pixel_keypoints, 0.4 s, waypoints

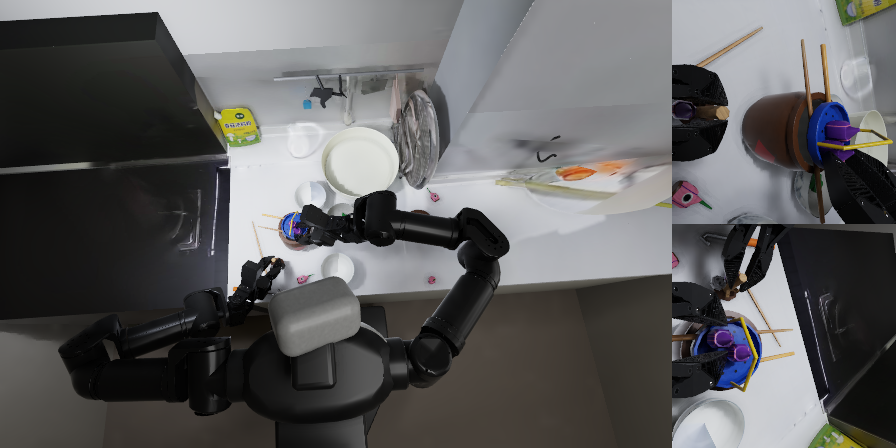R -122 23 1104, -66 2 75, 28 -92 28, 27. L -207 122 1170, 30 -49 82, 92 37 -12, 15. Camera 1219, -1 -29 -96

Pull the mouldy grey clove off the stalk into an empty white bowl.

R486510500460519501465502499 L423587500446558499434550501
